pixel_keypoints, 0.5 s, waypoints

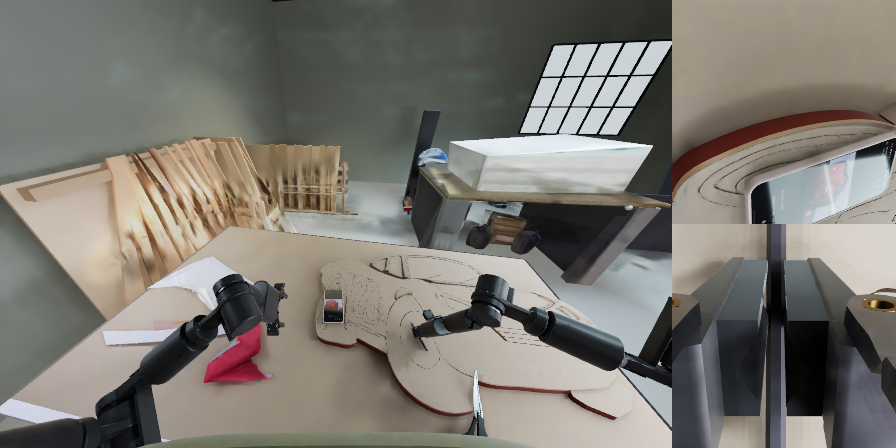R 288 377 748, -10 53 84, 98 -10 17, 5. L -178 293 724, 11 49 86, 0 -87 50, 76. Base. Camera 751, 0 -87 -50

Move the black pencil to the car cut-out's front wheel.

R599656503577663501588660504 L434620500449606503446656497 B500500500
